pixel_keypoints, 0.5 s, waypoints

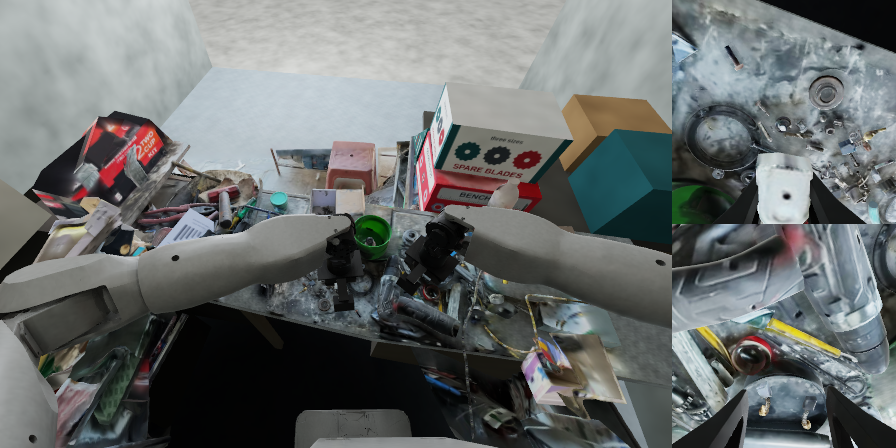R 218 126 694, 2 58 81, -71 -57 42, 48. L 8 143 699, 1 58 81, -99 9 -5, 26. Base. Head 0 55. Camera 767, -1 -57 -82

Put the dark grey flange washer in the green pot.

R522556479533602484508580480 L462468639460513615472504627 B500500500
